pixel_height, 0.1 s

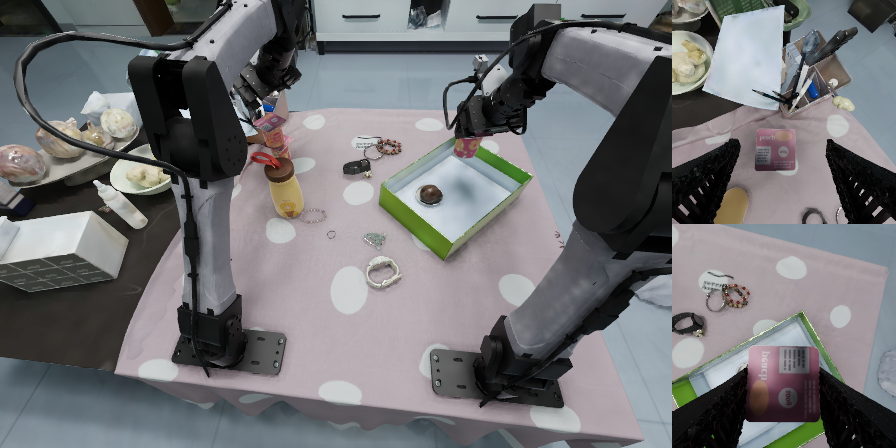R 275 396 509, -7 87 48, 99 0 14, 62. L -185 358 616, -43 79 44, 66 -6 75, 92. Camera 551, -4 82 57, 100 5 0

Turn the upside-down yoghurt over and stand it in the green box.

R472131154500501501495 L263102178493500506501
